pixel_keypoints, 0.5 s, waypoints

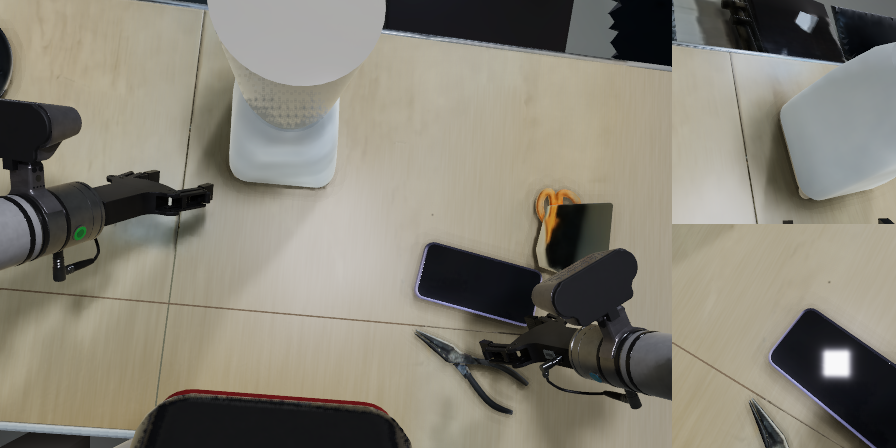R 218 138 788, -31 5 95, 87 -38 31, 64. L -179 -42 715, 39 -21 90, 91 23 -34, 66. Camera 848, 10 -12 -99

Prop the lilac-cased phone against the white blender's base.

R760681509659674501715641509 L330513524431501518368481524
